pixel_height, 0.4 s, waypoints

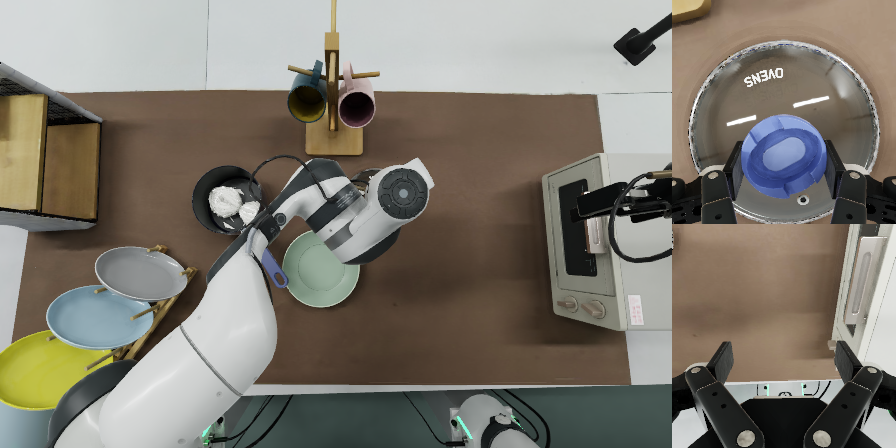R 409 427 63, 2 99 -13, 100 -2 -1, 88. L 104 698 152, 4 98 19, 97 0 -24, 60. Camera 749, 0 99 12, 100 0 0

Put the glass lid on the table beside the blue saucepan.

L377199051499501500460
